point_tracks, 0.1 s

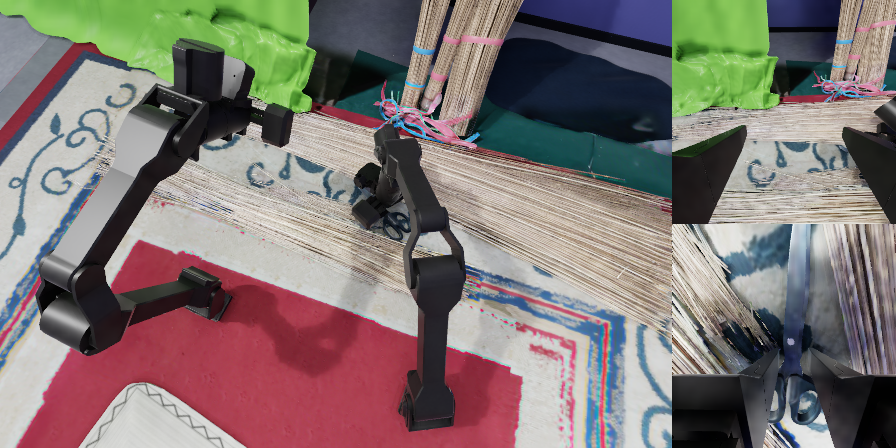R 123 -40 853, -1 39 92, 74 -62 27, 27. L -140 -218 609, 32 -44 84, 92 37 -16, 86. Camera 795, 0 -36 -93
0: (390.4, 185.7, 0.743)
1: (376.8, 214.3, 0.847)
2: (389.4, 203.2, 0.859)
10: (221.3, 117.8, 0.509)
11: (286.3, 115.6, 0.601)
12: (236.0, 97.9, 0.618)

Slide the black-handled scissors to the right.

0: (390.5, 185.8, 0.743)
1: (377.1, 214.0, 0.847)
2: (389.2, 203.5, 0.859)
10: (221.4, 117.8, 0.509)
11: (286.3, 115.5, 0.601)
12: (236.0, 97.8, 0.618)
